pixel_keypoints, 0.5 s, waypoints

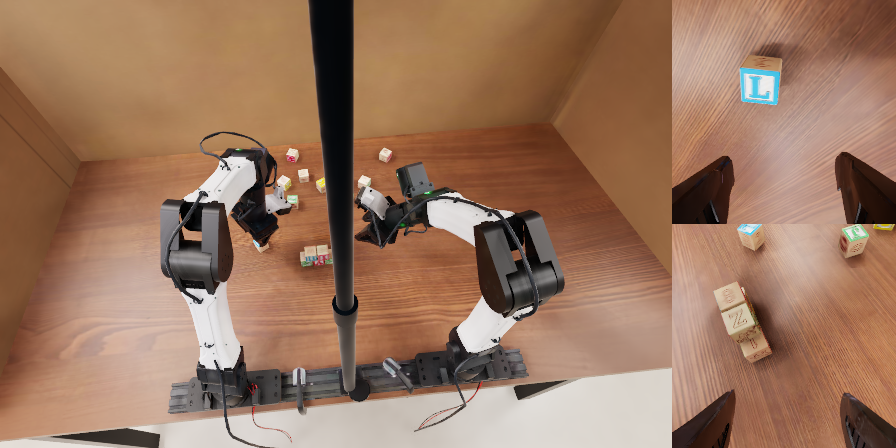R 68 11 926, -69 24 69, 32 -75 58, 59. L -205 30 948, -10 62 78, 69 61 -39, 59. Camera 901, -3 -55 -83

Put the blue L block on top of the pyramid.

R602464468565496516589469495 L427464564432529542414497549
